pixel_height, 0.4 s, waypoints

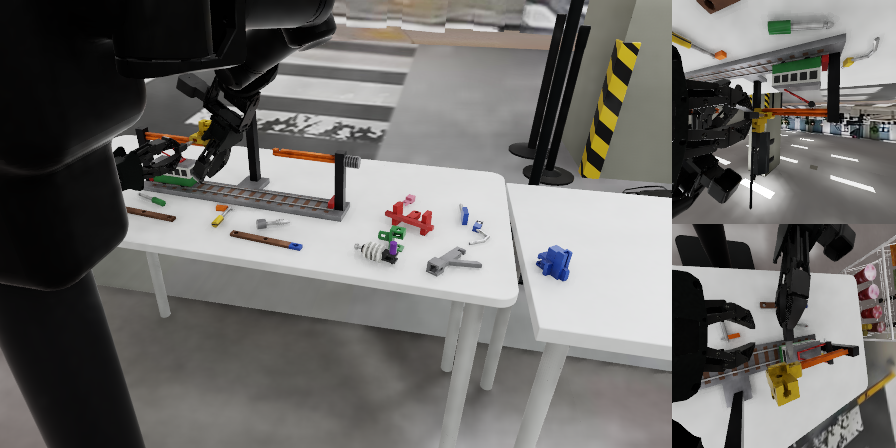R -310 475 1041, -45 86 23, 45 0 89, 29. L -372 410 1043, 53 1 85, 2 -100 0, 13. Camera 559, 0 50 86, 100 -1 0

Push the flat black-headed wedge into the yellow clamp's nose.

R206176085500500500501 L179150148499496500487
